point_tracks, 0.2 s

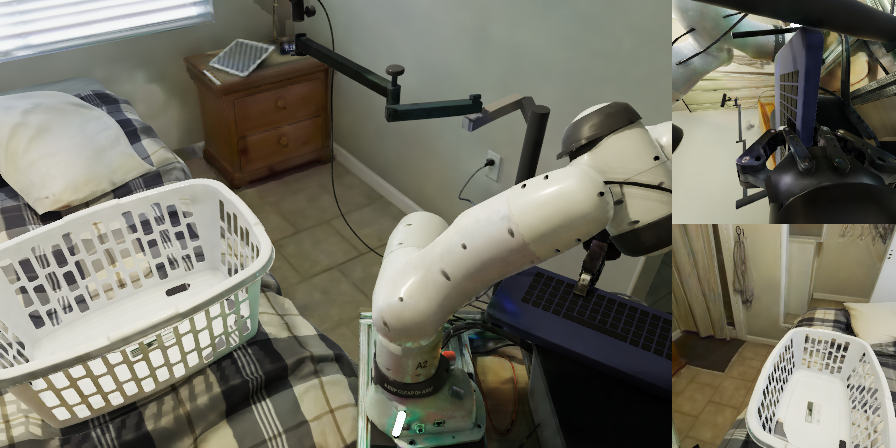R 462 136 1103, -54 74 -40, 21 58 79, 34. Camera 980, 0 -80 -60
0: (601.6, 247.6, 1.151)
1: (581.0, 288.6, 1.082)
2: (577.6, 302.3, 1.125)

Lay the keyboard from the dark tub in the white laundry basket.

0: (607.5, 233.1, 1.107)
1: (584.5, 279.1, 1.051)
2: (583.1, 284.6, 1.067)
